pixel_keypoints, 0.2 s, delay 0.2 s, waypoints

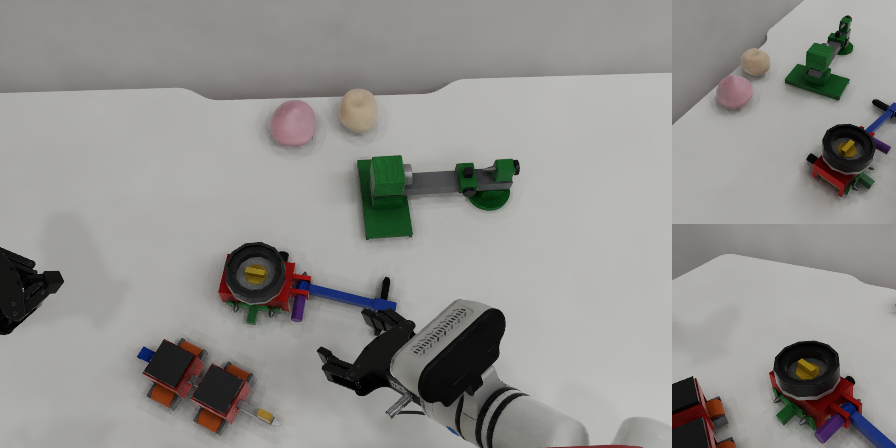R 17 123 723, -59 -20 78, 72 -56 41, 60. L -274 56 649, 57 2 82, 52 76 -38, 0. Camera 796, 0 -45 -90

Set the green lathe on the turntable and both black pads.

R602671500502646511562585509 L111598499221599500213574500
